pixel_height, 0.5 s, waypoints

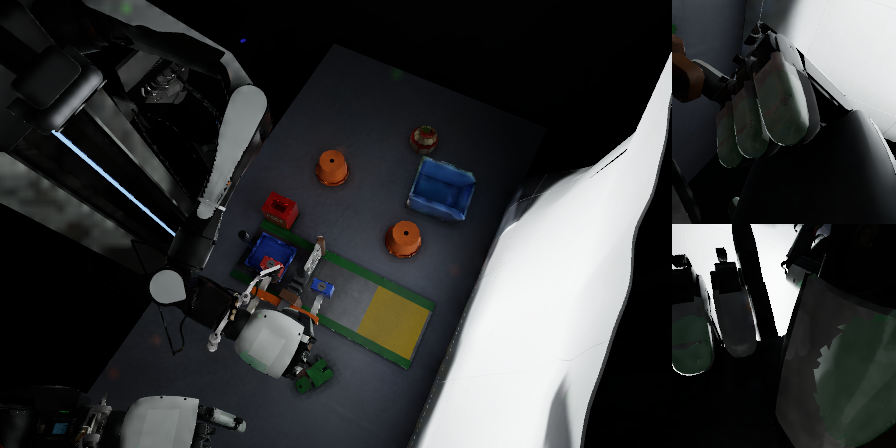R -205 677 -64, 29 90 32, -95 25 15, 95, tips 29 132 73, 30 10 82, 22 75 8, 38 73 -4, 53 71 -16. L -75 734 57, 15 96 -23, 81 -25 -52, 10, tips 28 -90 76, 26 -52 78, 19 -74 16, 36 -73 4, 52 -73 -8. Camera 850, 0 93 37, 100 0 0

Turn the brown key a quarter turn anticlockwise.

L293344118500483496491t500499500
